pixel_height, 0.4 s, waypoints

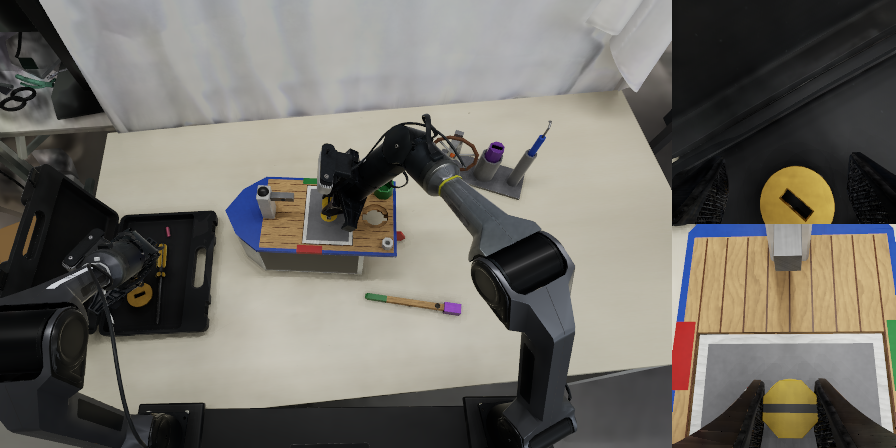R -21 706 395, -57 82 0, 5 3 100, 26. L -438 790 267, -50 86 7, 40 16 90, 65. Camera 866, -1 90 45, 100 1 0

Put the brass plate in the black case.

R329205152500499501474 L121282076500500500501
